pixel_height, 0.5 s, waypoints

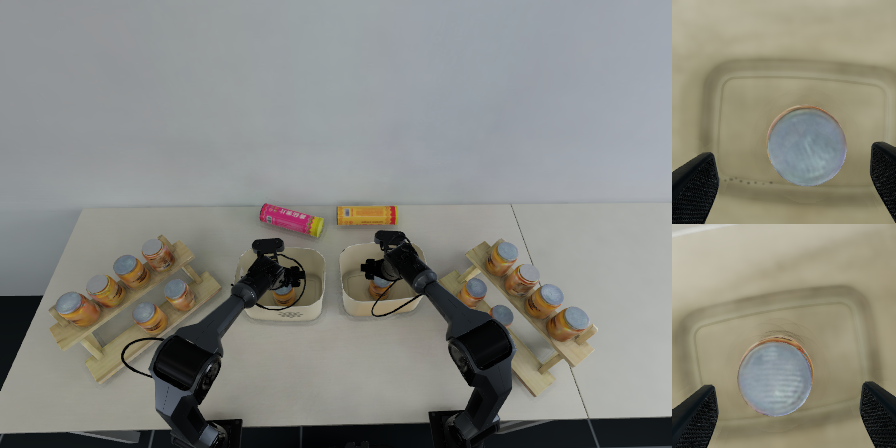R 160 943 482, 0 94 33, 100 1 -4, 83. L -152 943 457, -3 94 34, 100 0 10, 83. Camera 1085, 1 82 57, 100 -1 0

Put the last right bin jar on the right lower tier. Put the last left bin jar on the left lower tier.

R382280083501498499501 L283287084500502500501
